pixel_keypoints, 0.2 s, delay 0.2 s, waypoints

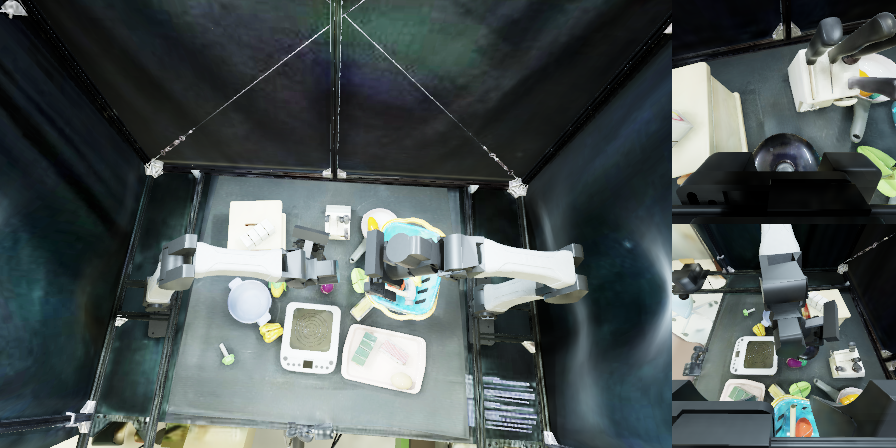R 84 123 968, -73 21 65, 8 -92 39, 74. L -83 117 1186, 8 -27 96, 97 24 -1, 23. Camera 1220, 1 -37 -93

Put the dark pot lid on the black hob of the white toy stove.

R580568500 L465586482478561483471559483
